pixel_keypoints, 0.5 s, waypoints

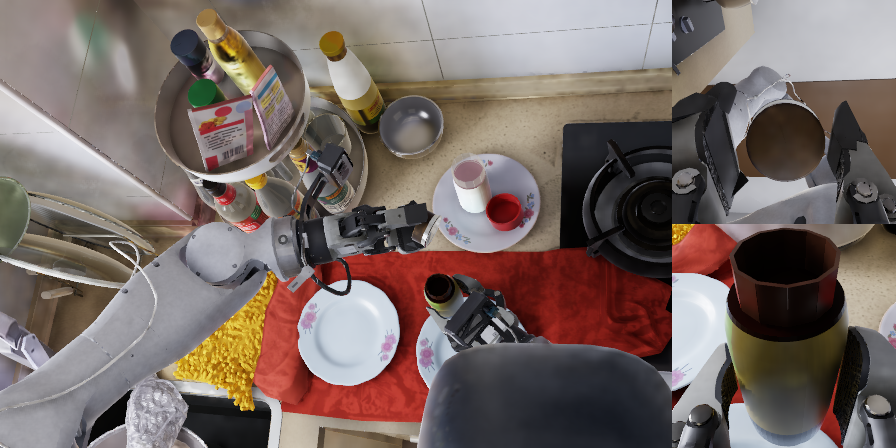R 161 107 1048, -67 -51 54, 65 -76 8, 54. L 102 -6 850, 97 -21 -13, -19 -26 -95, 44. Camera 1131, -28 -33 -90

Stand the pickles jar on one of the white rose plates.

R669680501598620502613594499 L484528500576486519578495469
